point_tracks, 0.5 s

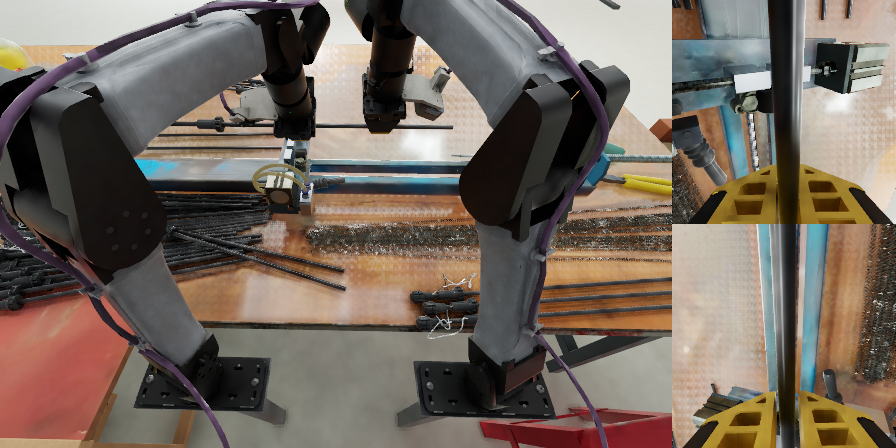R 80 -185 546, 2 36 93, -1 93 -36, 8. L -67 -183 566, 2 12 99, 2 -99 12, 6. Camera 551, -1 -61 -80
0: (388.2, 70.0, 0.434)
1: (378.6, 118.6, 0.551)
2: (379.1, 130.8, 0.542)
10: (290.2, 94.2, 0.446)
11: (301.2, 122.4, 0.567)
12: (300.8, 135.2, 0.564)

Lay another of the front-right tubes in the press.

0: (388.3, 69.0, 0.433)
1: (378.0, 105.9, 0.560)
2: (379.6, 142.5, 0.531)
10: (290.0, 94.1, 0.444)
11: (301.0, 124.2, 0.564)
12: (300.7, 134.2, 0.562)
